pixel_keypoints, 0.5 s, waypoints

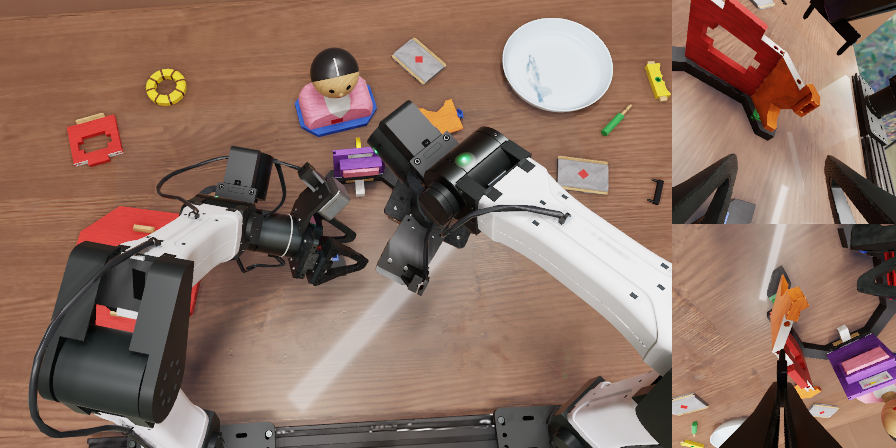R 117 -12 749, 0 10 100, -90 -43 4, 5. L 24 35 804, 91 19 38, 22 56 -80, 60. Camera 850, -2 -33 -94

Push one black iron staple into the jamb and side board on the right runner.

R591467530594487523581477525 L437515500524565498510512503
